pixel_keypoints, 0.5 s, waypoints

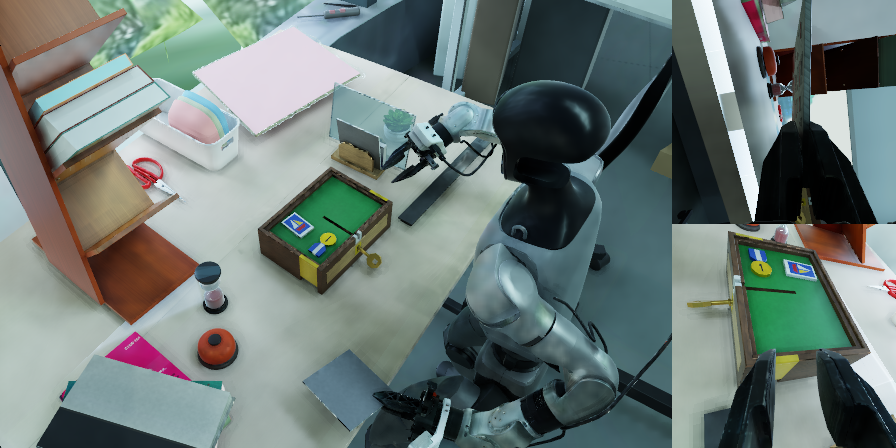R 108 -98 1250, -80 59 6, -56 -79 23, 26. L 67 277 1029, -95 -29 14, 12 -74 -66, 3. Camera 1012, 0 -65 -76

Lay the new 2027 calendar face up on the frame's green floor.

R600345508551402498542384509 L596752494536677501530691490
